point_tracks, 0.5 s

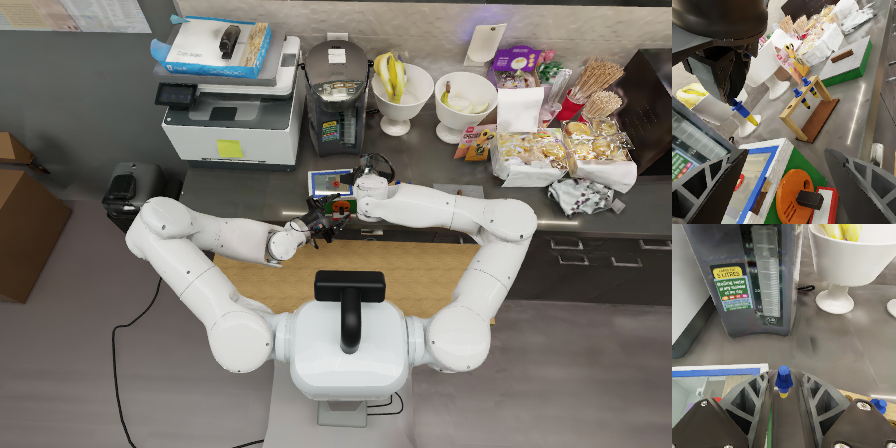R 83 -172 1149, -3 -42 90, 100 -4 1, 9. L 14 -53 1139, 71 -45 54, 42 89 18, 62. Camera 1101, -1 -49 -87
0: (366.6, 180.9, 1.041)
1: (358.0, 168.7, 1.149)
2: (367.2, 168.3, 1.149)
10: (311.5, 224.3, 1.074)
11: (346.2, 218.7, 1.146)
12: (335.0, 194.7, 1.131)

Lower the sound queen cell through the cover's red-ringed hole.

0: (340.9, 183.2, 1.033)
1: (334.8, 170.2, 1.141)
2: (343.9, 169.9, 1.141)
10: (313.8, 236.1, 1.099)
11: (349.8, 222.5, 1.152)
12: (332.0, 200.4, 1.140)
